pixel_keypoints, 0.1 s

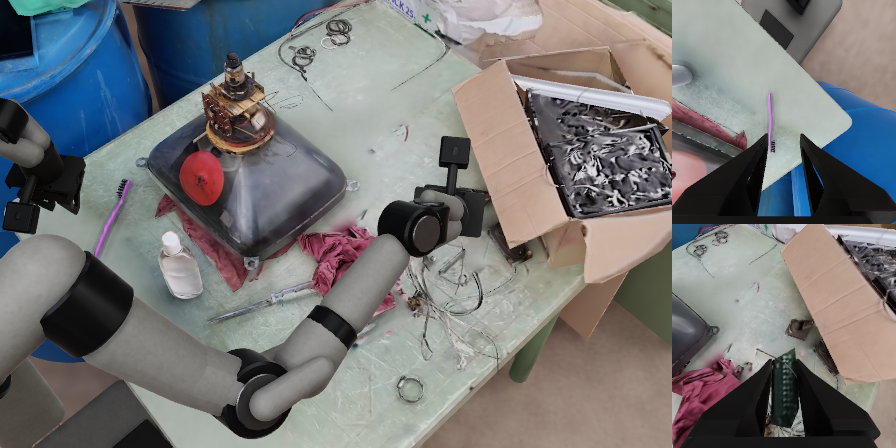R 174 -33 1194, 13 -18 97, 99 11 -12, 29. L -431 -29 1207, 1 56 83, -99 -13 10, 37. Camera 1086, 0 -58 -82

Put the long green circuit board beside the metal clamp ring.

R621475443597457448627456451 L204401500211469500248476500
